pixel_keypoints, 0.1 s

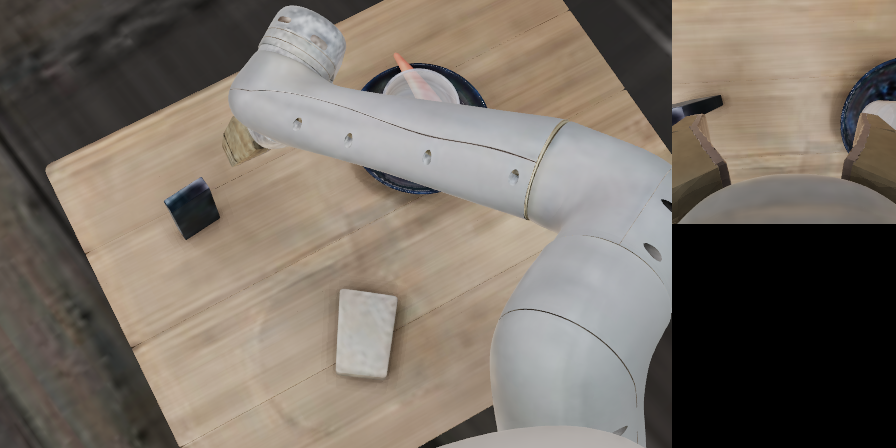R -69 -114 1170, -7 13 99, 90 -42 12, 109. Camera 1238, 0 -31 -95

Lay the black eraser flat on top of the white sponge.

R380419479331474478424393484
